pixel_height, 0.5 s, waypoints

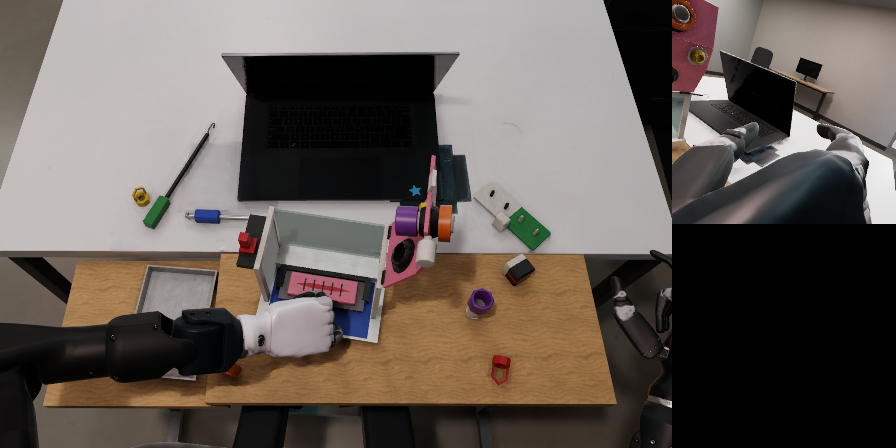R 378 651 277, -55 -7 83, 80 -33 50, 50, tips 11 86 165, 12 154 178, -5 101 117, -19 108 113, -38 117 110. L -31 840 270, 10 87 49, 98 -1 -19, 36, tips 10 101 159, 11 160 162, 26 112 111, 34 109 111, 57 108 108. Camera 880, 0 88 47, 100 0 0

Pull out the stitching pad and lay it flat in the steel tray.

R635271229499500500499t500499500i500500500 L317308041500500500464t500503499i500493499
